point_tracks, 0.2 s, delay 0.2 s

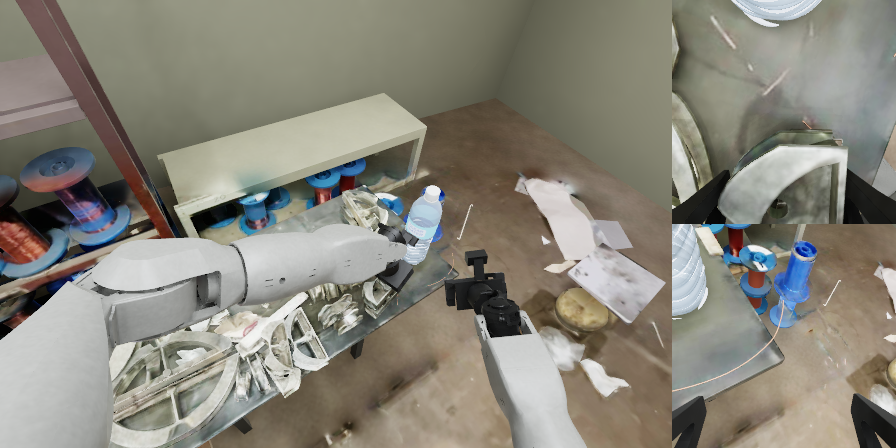R 333 143 843, 7 -21 98, 99 -14 -10, 89. L 135 138 865, 16 46 87, 76 51 -41, 63. Base. Camera 794, 2 -65 -76
0: (484.3, 300.8, 0.726)
1: (445.3, 282.9, 0.849)
2: (489.5, 277.8, 0.838)
10: (386.7, 260.5, 0.760)
11: (401.3, 286.4, 0.848)
12: (375.2, 268.2, 0.881)
base: (0.000, 0.000, 0.000)

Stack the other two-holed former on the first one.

0: (484.4, 300.8, 0.726)
1: (445.3, 282.9, 0.849)
2: (489.4, 277.8, 0.838)
10: (386.7, 260.5, 0.760)
11: (403.7, 288.2, 0.845)
12: (372.9, 266.6, 0.884)
base: (0.000, 0.000, -0.001)
